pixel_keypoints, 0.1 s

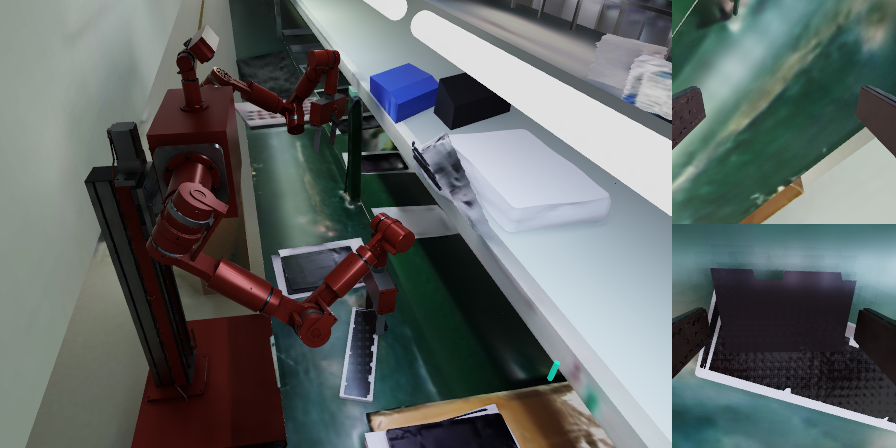R 100 250 1238, -1 82 57, 22 55 -80, 88. L -41 -284 1677, -12 85 52, -53 39 -75, 94. Camera 925, 0 -83 -56

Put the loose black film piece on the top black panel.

R539591501533621498543662503
